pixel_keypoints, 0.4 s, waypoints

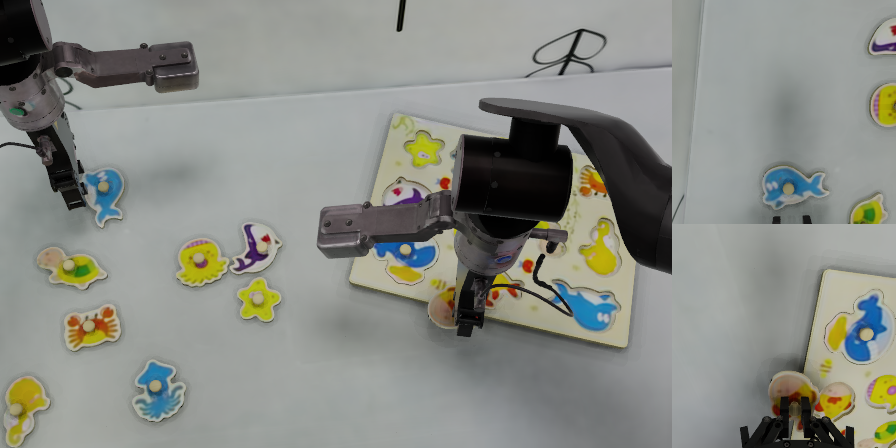R 128 79 844, -1 44 90, 12 -89 44, 11. L -285 -51 911, 0 43 90, 27 87 -42, 21. Camera 847, 0 -44 -90

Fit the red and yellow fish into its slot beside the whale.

R669512515646598517649573511 L206340500243451501238409499
